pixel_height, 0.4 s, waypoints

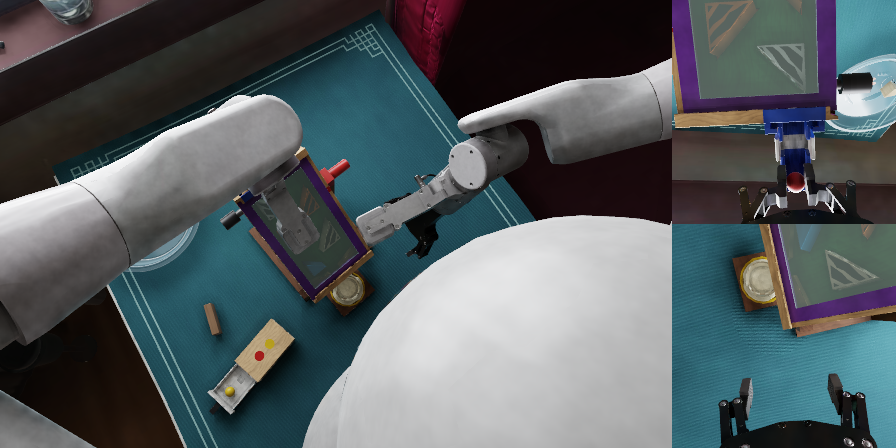R 114 772 196, -30 94 -14, -50 -3 86, 70. L -152 657 279, -26 91 32, -77 1 -64, 16. Camera 916, 0 97 26, 100 0 0

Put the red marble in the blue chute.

R402231144500500500501 L235160259500500501512
